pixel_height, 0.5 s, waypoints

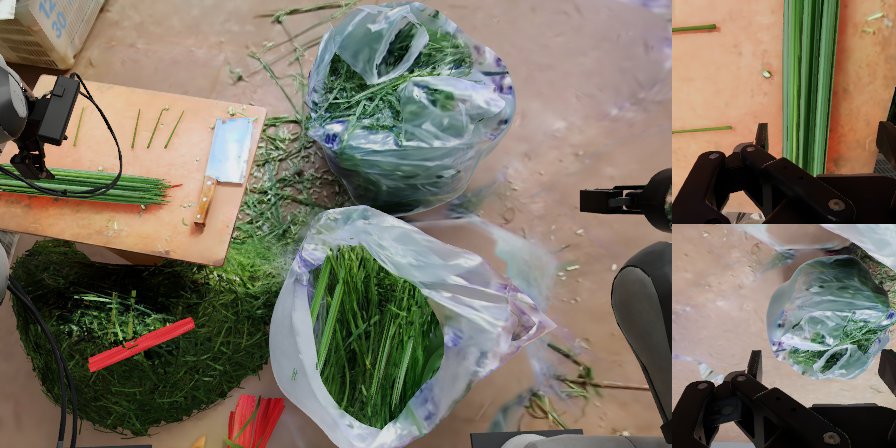R 374 669 326, -4 88 47, -100 -1 -6, 88. L -551 939 543, 0 100 0, -10 0 -100, 83. Camera 1460, 0 92 39, 100 1 0

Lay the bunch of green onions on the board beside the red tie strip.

done
